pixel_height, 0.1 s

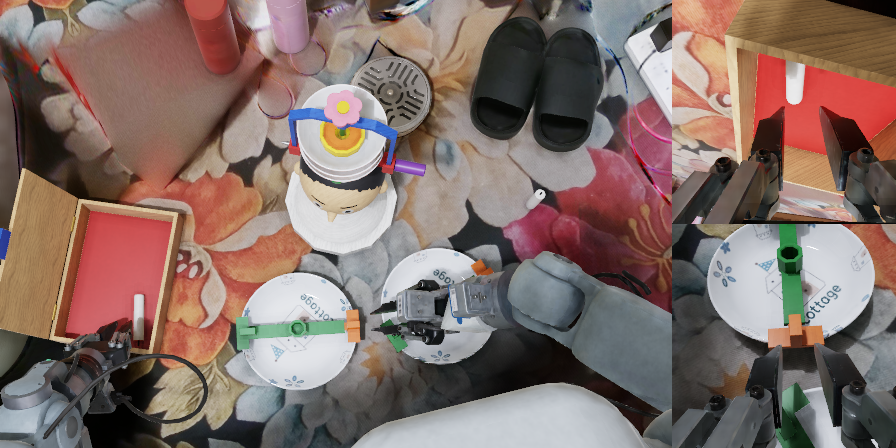R 61 1344 143, -70 71 -4, -6 0 100, 23. L -325 1365 138, 13 85 51, -98 18 -4, 23. Camera 1436, 0 98 21, 100 0 0

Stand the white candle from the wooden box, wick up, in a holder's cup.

R377321092500500500502 L126324056499500500501
